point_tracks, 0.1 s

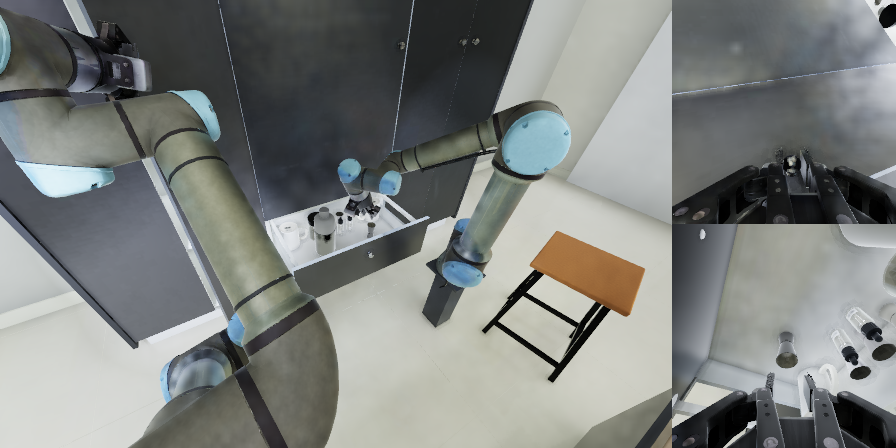R 134 -41 1112, 29 43 86, -81 -37 46, 35. L -381 -290 518, -11 -40 91, -17 91 38, 21. Camera 821, 0 -78 -63
0: (362.3, 199.6, 1.009)
1: (373.9, 216.5, 1.099)
2: (362.6, 211.8, 1.124)
10: (95.9, 66.0, 0.409)
11: (140.8, 86.2, 0.526)
12: (138.4, 62.3, 0.510)

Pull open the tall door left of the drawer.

10: (97.2, 66.7, 0.408)
11: (141.4, 81.9, 0.522)
12: (140.0, 68.3, 0.513)
